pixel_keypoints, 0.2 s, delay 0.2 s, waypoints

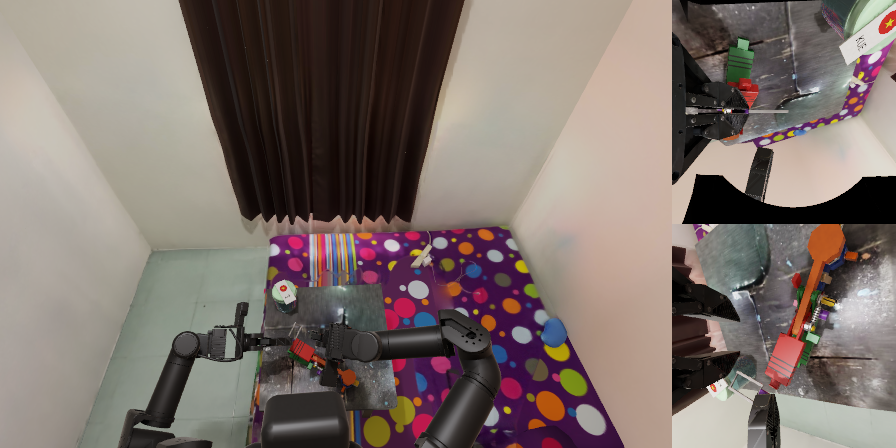R -59 381 1175, -25 23 94, -95 -22 -20, 38. L -164 406 1185, 80 18 57, 60 -30 -75, 7. Camera 1335, 2 -65 -76

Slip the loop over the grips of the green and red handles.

R491670500492667501474664499 L413663494444670503441666497
